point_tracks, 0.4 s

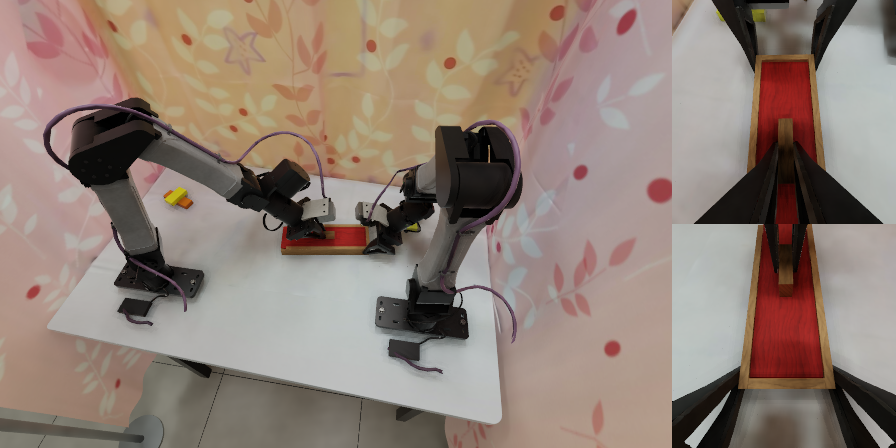R 82 37 830, -68 45 59, 0 -80 60, 79. L -39 23 813, 65 46 61, 0 80 -60, 13. Camera 707, 0 -60 -80
0: (402.7, 217.2, 0.760)
1: (367.8, 253.8, 0.800)
2: (365.5, 223.0, 0.860)
10: (287.0, 210.6, 0.739)
11: (320.9, 238.2, 0.802)
12: (321.3, 227.8, 0.823)

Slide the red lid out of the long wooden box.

0: (402.7, 217.0, 0.759)
1: (368.0, 252.2, 0.803)
2: (365.9, 224.4, 0.857)
10: (264.9, 210.6, 0.739)
11: (300.5, 236.6, 0.806)
12: (301.0, 229.7, 0.820)
